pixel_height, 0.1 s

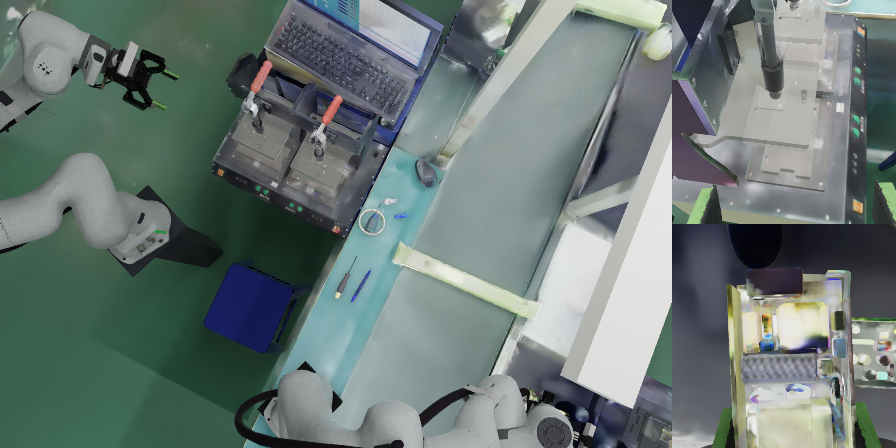R 570 1307 -329, 33 94 -12, -37 2 -93, 61. L -449 1120 543, 79 57 -23, -29 0 -96, 85. Camera 1441, 0 99 16, 100 0 0

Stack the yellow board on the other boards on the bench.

R538420089496509498459 L172093322500500500501
